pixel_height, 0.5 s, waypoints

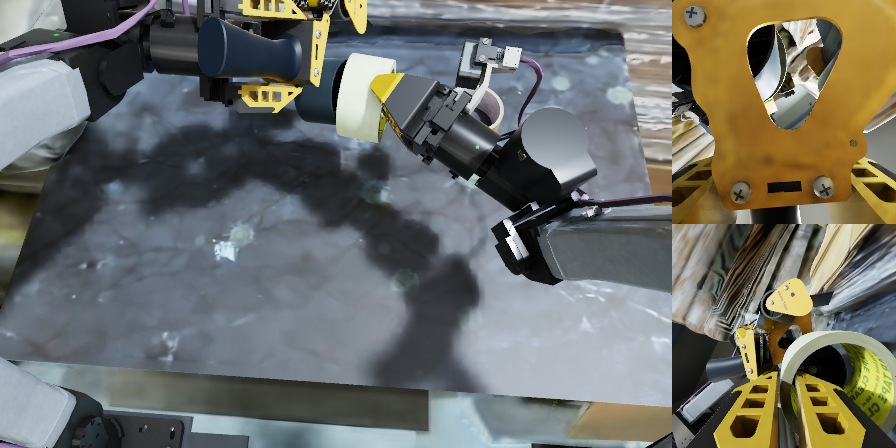R 28 435 348, -78 -15 60, 10 93 36, 11. L -63 387 355, 99 12 -3, 10 -67 73, 60. Camera 663, -5 92 40, 100 5 0

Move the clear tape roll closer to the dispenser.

R383084239505498502489 L293053277500500500461
